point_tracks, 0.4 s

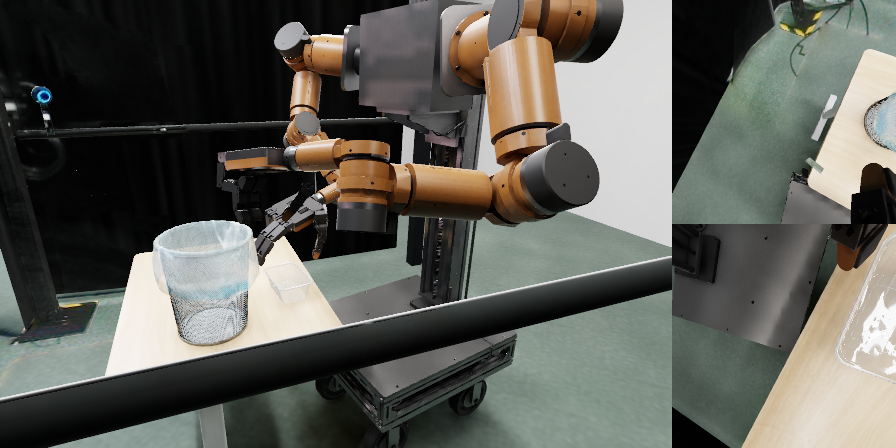R -124 94 1286, 12 91 39, 99 -13 0, 150, tips -94 -47 167, -184 -206 114, -161 -231 110, -38 -90 39, -19 -109 35. L -141 -16 864, 6 94 34, -100 4 6, 58, tips -95 73 150, -108 131 153, -85 151 150, -38 90 38, -18 109 35. Base. Camera 659, 0 -94 -34
0: (290.9, 219.1, 1.238)
1: (270.6, 257.2, 1.285)
2: (323.6, 250.1, 1.286)
3: (-0.094, -0.047, 0.167)
4: (-0.184, -0.206, 0.114)
5: (-0.161, -0.231, 0.110)
6: (-0.038, -0.090, 0.039)
7: (-0.019, -0.109, 0.035)
10: (263.1, 160.9, 0.823)
11: (252.1, 217.3, 0.866)
12: (288.2, 215.7, 0.861)
13: (-0.095, 0.073, 0.150)
14: (-0.108, 0.131, 0.153)
15: (-0.085, 0.151, 0.150)
16: (-0.038, 0.090, 0.038)
17: (-0.018, 0.109, 0.035)
base: (0.000, 0.000, 0.000)

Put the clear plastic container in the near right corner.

0: (291.9, 226.5, 1.246)
1: (271.5, 263.7, 1.295)
2: (324.1, 257.5, 1.292)
4: (-0.184, -0.206, 0.115)
5: (-0.160, -0.231, 0.111)
6: (-0.038, -0.090, 0.038)
7: (-0.019, -0.109, 0.034)
10: (263.1, 165.4, 0.825)
11: (252.0, 221.6, 0.868)
12: (287.7, 220.0, 0.863)
13: (-0.094, 0.073, 0.149)
16: (-0.038, 0.090, 0.037)
base: (0.000, 0.000, -0.001)
